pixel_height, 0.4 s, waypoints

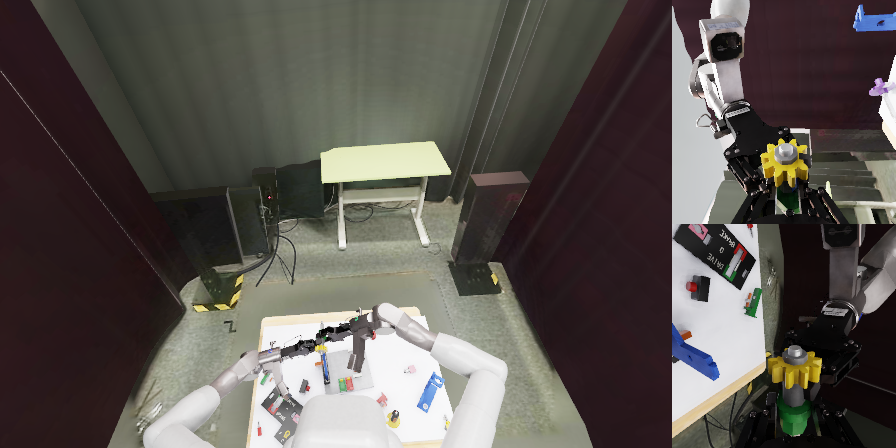R -83 1065 479, -80 60 4, -60 -80 -1, 33. L -97 1070 459, 97 -10 23, 10 99 2, 20. Camera 1386, -2 71 71, 100 3 0

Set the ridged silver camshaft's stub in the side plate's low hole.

R323338321500499500511 L319343316500500500480
